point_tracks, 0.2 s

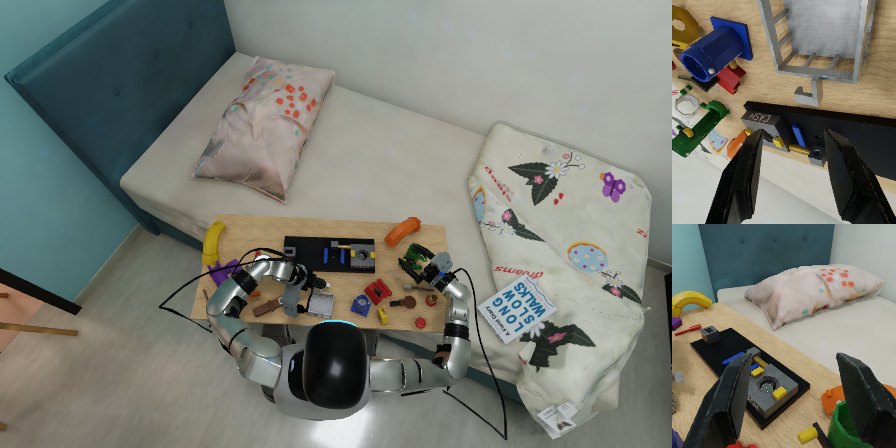R 207 84 1029, -70 -63 33, 71 -61 35, 60. L -55 176 1074, 52 31 79, -81 -12 58, 43. Camera 1226, 2 -48 -87
0: (442.6, 282.4, 0.989)
1: (399.6, 262.7, 1.015)
2: (417.7, 244.7, 1.043)
10: (292.4, 275.5, 0.979)
11: (309.3, 281.2, 1.092)
12: (325.8, 285.8, 1.056)

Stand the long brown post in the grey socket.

0: (442.6, 282.4, 0.989)
1: (399.6, 262.8, 1.015)
2: (417.7, 244.7, 1.043)
10: (286.6, 281.3, 0.983)
11: (296.3, 287.5, 1.100)
12: (309.9, 300.1, 1.069)
